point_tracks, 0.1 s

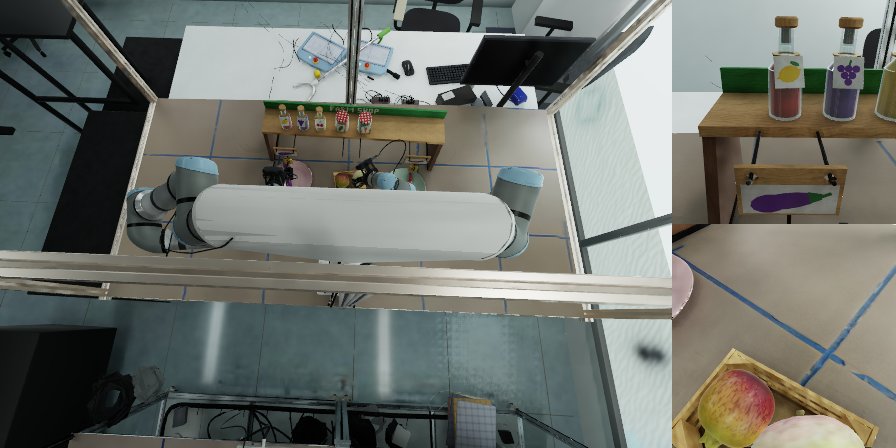R 120 -249 1569, -34 -22 91, 81 -57 16, 74. L -262 -289 1439, 6 -77 64, 100 6 -3, 62. Camera 1540, -1 -29 -96
0: (369.0, 178.5, 1.459)
1: (351.8, 181.5, 1.561)
2: (366.0, 171.8, 1.577)
10: (276.8, 180.7, 1.362)
11: (290.0, 164.3, 1.438)
12: (273.2, 163.5, 1.440)

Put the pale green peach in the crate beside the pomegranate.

0: (368.6, 178.4, 1.461)
1: (353.0, 180.4, 1.564)
2: (364.1, 172.8, 1.576)
10: (276.8, 180.7, 1.362)
11: (290.0, 164.4, 1.438)
12: (273.1, 163.5, 1.440)
